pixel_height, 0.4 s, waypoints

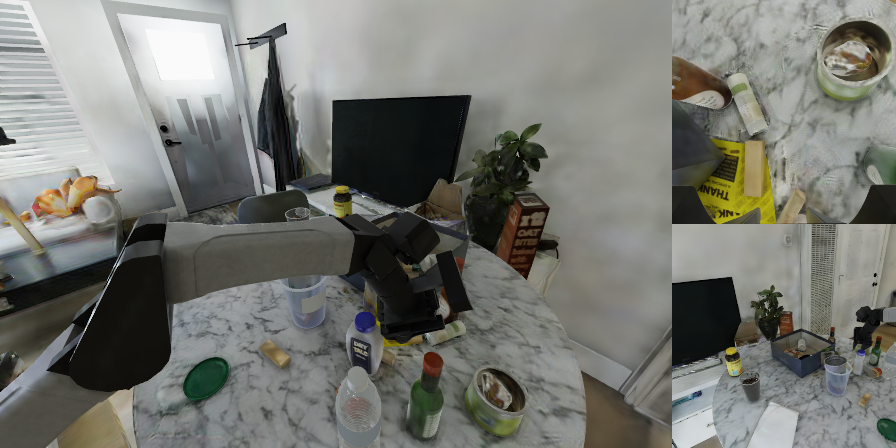R 100 404 337, 48 86 14, -11 22 -97, 38. Camera 511, -2 45 89, 100 5 0

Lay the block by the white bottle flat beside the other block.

R406332097503500499500
